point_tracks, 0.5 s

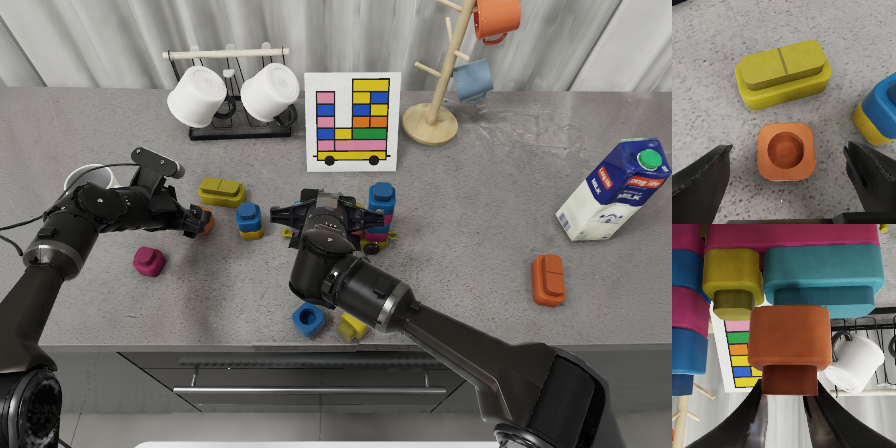R -11 -34 662, 2 -37 93, -100 -5 1, 24. L -262 -24 750, 25 -6 97, 91 35 -22, 65. Camera 697, 1 -55 -84
0: (325.5, 232.2, 0.550)
1: (343.4, 202.9, 0.662)
2: (314.9, 201.6, 0.662)
10: (139.5, 212.7, 0.634)
11: (207.5, 218.7, 0.741)
12: (167.4, 202.2, 0.759)

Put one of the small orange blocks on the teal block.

0: (323.6, 218.8, 0.564)
1: (333.8, 192.3, 0.676)
2: (321.2, 191.9, 0.676)
10: (139.5, 212.7, 0.634)
11: (207.2, 218.7, 0.741)
12: (167.7, 202.3, 0.759)
